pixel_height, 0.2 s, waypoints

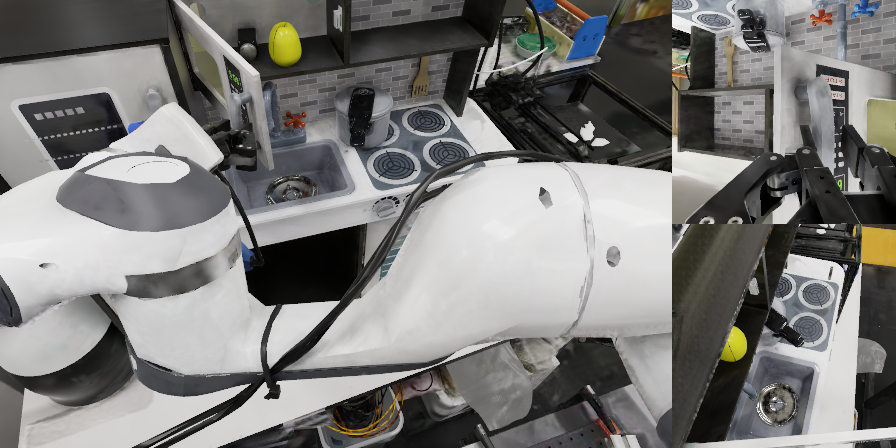R -133 347 451, 26 34 90, -96 1 27, 26. Camera 1151, 0 77 64, 100 0 0

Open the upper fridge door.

R235130806500500500501
